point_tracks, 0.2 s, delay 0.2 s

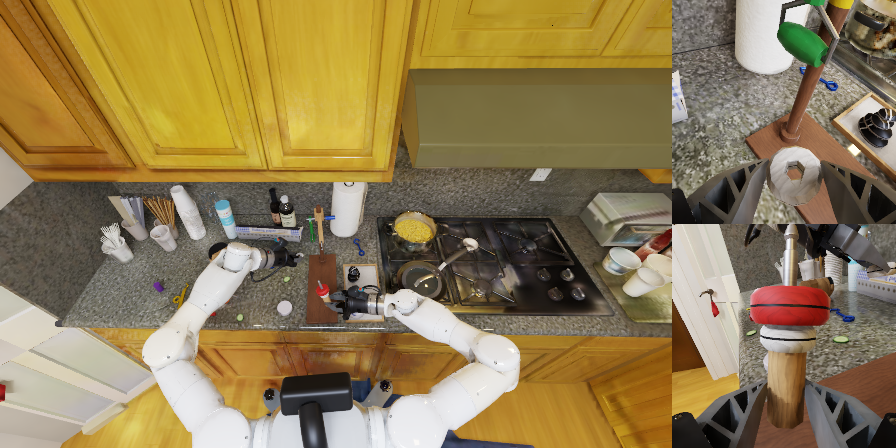R -31 289 1097, -94 2 35, 28 -56 78, 23. L -154 137 1195, 63 6 77, 71 35 -61, 35. Camera 1111, -1 -68 -74
0: (358.4, 302.5, 1.055)
1: (326.1, 304.7, 1.080)
2: (329.5, 296.0, 1.114)
10: (275.7, 257.9, 1.103)
11: (303.1, 259.9, 1.178)
12: (294.6, 254.3, 1.212)

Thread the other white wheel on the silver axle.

0: (358.4, 302.4, 1.055)
1: (327.1, 302.3, 1.089)
2: (328.7, 298.2, 1.105)
10: (272.0, 264.3, 1.021)
11: (303.2, 268.7, 1.076)
12: (301.4, 266.0, 1.092)
